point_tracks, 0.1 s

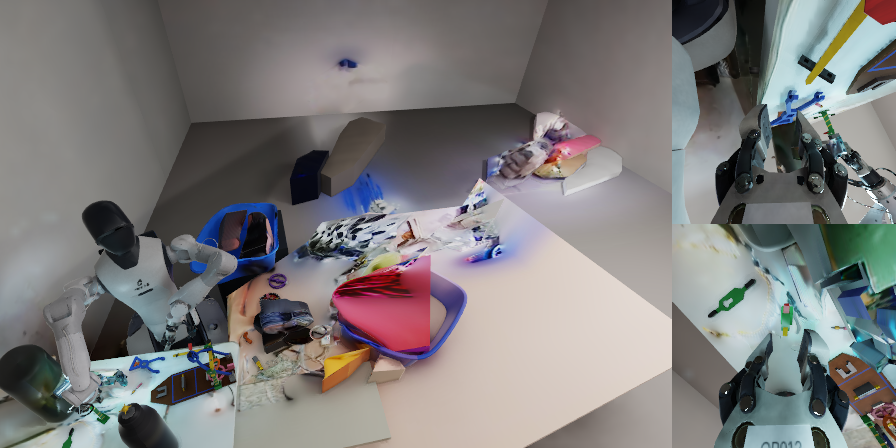R -1019 752 1400, -38 61 70, 40 -57 72, 36. L -862 627 1712, -34 92 19, 48 35 -80, 33. Camera 1658, 0 -78 -62
0: (87.2, 397.4, 1.317)
1: (84.7, 411.2, 1.380)
2: (97.3, 398.2, 1.421)
10: (172.3, 327.0, 1.689)
11: (166.9, 350.7, 1.691)
12: (166.1, 344.0, 1.733)

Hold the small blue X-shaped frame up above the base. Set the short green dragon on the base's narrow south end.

0: (86.1, 397.9, 1.318)
1: (83.2, 411.6, 1.381)
2: (96.2, 398.3, 1.422)
10: (160.6, 333.8, 1.635)
11: (158.4, 356.0, 1.660)
12: (157.3, 347.7, 1.700)
